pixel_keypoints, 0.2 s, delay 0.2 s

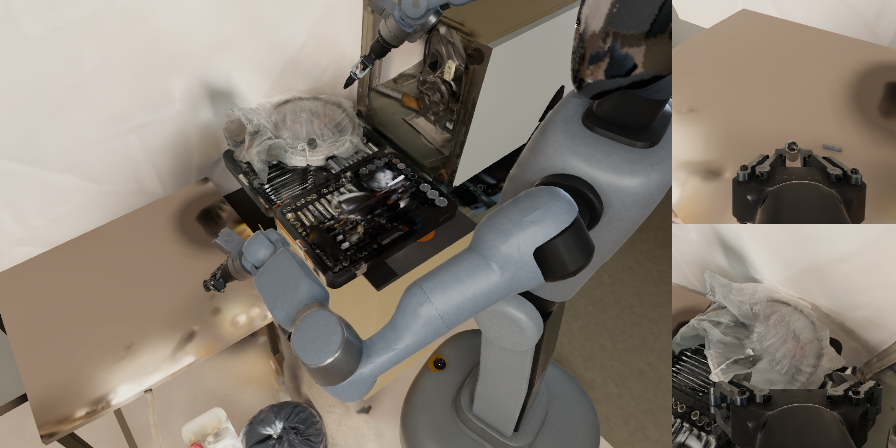R 48 -402 1315, -47 36 80, 50 -64 58, 103. L -327 153 1203, -61 32 73, 38 -68 62, 19. Camera 941, -1 -66 -75

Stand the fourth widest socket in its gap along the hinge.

L404535472385550472381558482
